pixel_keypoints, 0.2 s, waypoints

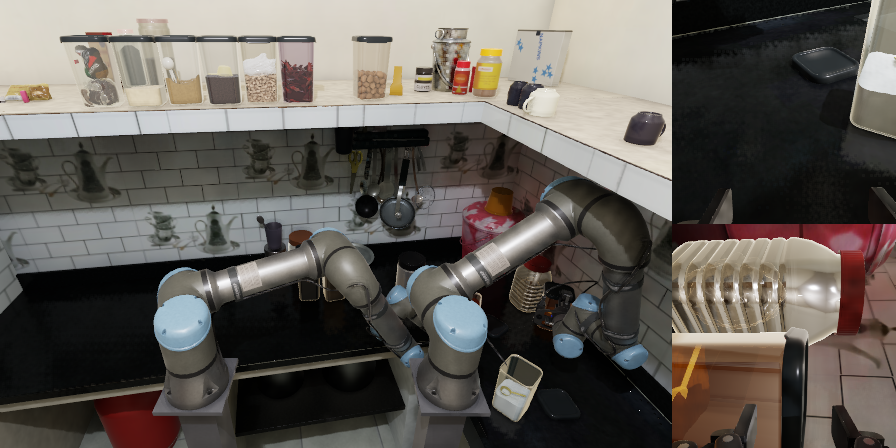R 827 278 1390, 42 -30 86, 6 -93 -36, 53. L 450 434 1307, 79 61 -5, -38 43 -82, 87. Camera 1058, 0 -88 -47

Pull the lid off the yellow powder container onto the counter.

R726637499720624498725601501 L601655500627706497630670503
